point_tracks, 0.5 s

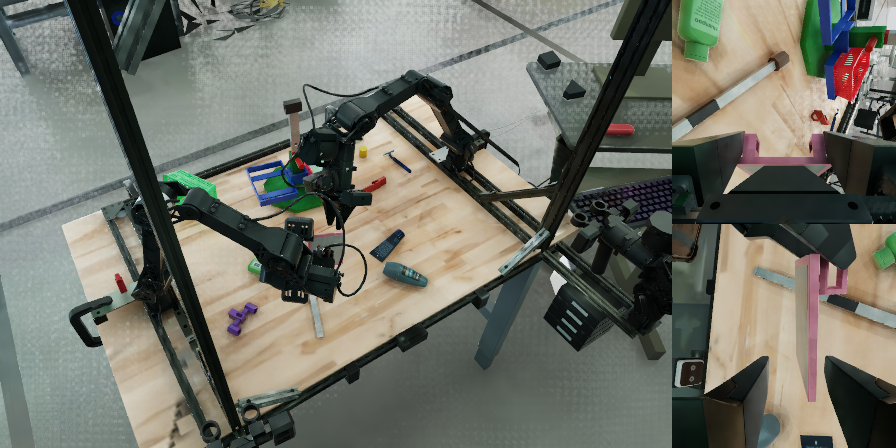R -1 -2 1166, -10 97 24, -56 -25 79, 31. L -74 63 1166, 15 -21 97, 7 -97 -22, 66. Camera 1036, 0 -67 -74
0: (340.6, 171.1, 1.137)
1: (341.8, 225.8, 1.146)
2: (329.4, 220.2, 1.187)
10: (291.5, 266.5, 1.050)
11: (304.7, 233.2, 1.157)
12: (302.7, 269.2, 1.176)

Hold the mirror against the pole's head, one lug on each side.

0: (340.6, 171.1, 1.137)
1: (341.7, 225.8, 1.146)
2: (329.5, 220.2, 1.186)
10: (290.4, 265.6, 1.042)
11: (305.0, 240.6, 1.151)
12: (303.5, 259.3, 1.162)
